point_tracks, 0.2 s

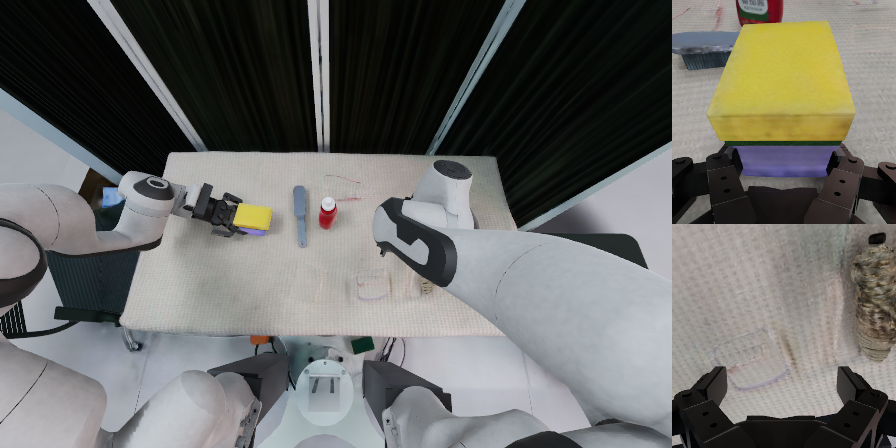R 175 95 766, -11 60 80, 95 30 -10, 85. L -285 -7 892, 82 31 48, -13 92 -36, 58. Camera 856, 1 -36 -93
0: (414.4, 233.8, 0.671)
1: (381.5, 252.7, 0.772)
2: (418.5, 264.8, 0.761)
10: (207.7, 209.3, 0.835)
11: (243.7, 233.2, 0.878)
12: (249.8, 210.8, 0.906)

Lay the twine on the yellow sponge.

0: (426.7, 232.7, 0.680)
1: (393.5, 254.4, 0.777)
2: (431.2, 263.0, 0.769)
10: (207.6, 209.3, 0.834)
11: (245.3, 227.4, 0.885)
12: (248.3, 216.2, 0.899)
